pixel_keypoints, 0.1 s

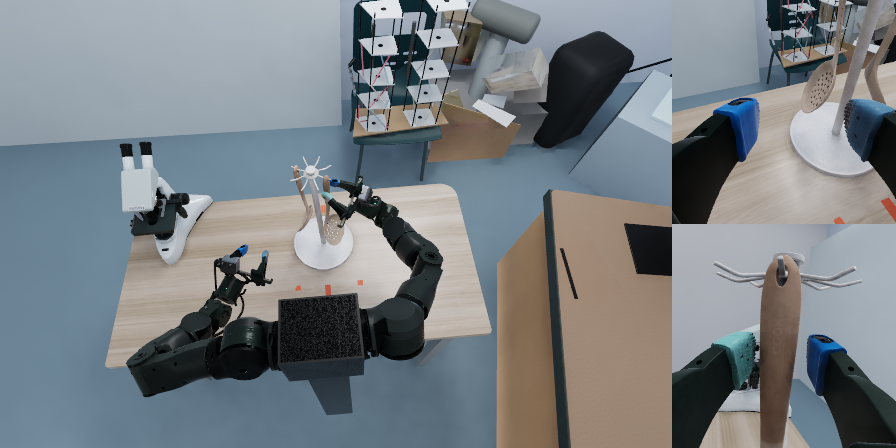R -19 -95 1038, -87 -46 -19, 36 -84 40, 36. L -222 77 1052, 34 -73 59, 94 26 -22, 54. Camera 1219, -2 -49 -87

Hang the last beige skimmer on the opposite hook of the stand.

R539484498496470495507437501 L398597501434549500407536502
